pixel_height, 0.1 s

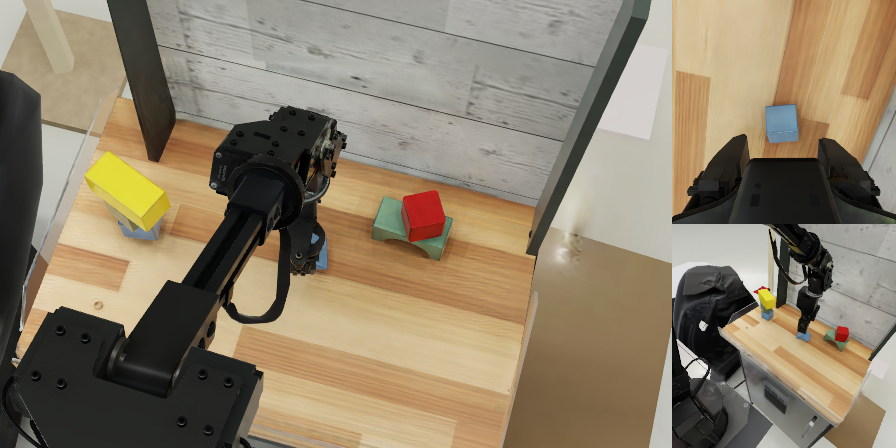R -24 790 328, -1 100 1, 5 -1 100, 55. Camera 846, 0 92 39, 100 0 0

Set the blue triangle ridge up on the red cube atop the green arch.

R303231051500490500501
